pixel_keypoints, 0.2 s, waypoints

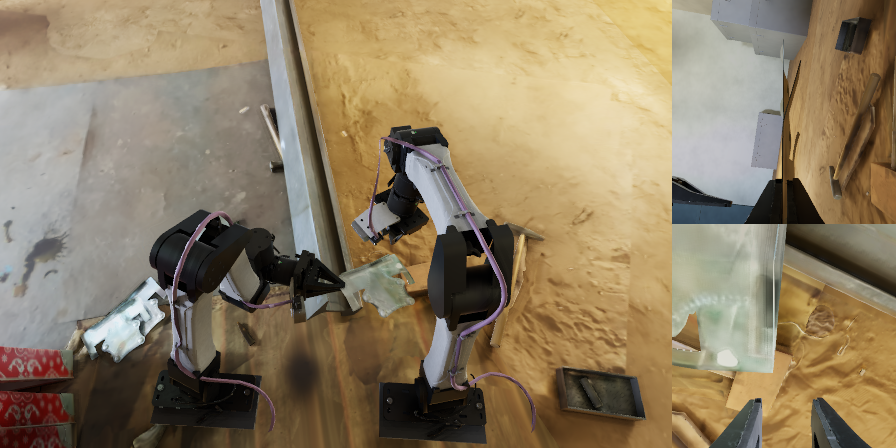R 115 24 857, -13 63 76, -57 -68 46, 21. L 6 127 847, 97 23 -12, -6 66 75, 2. Camera 1023, 0 -53 -85

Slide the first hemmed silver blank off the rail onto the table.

R569460502560527503550510500 L448570499502594497503587502
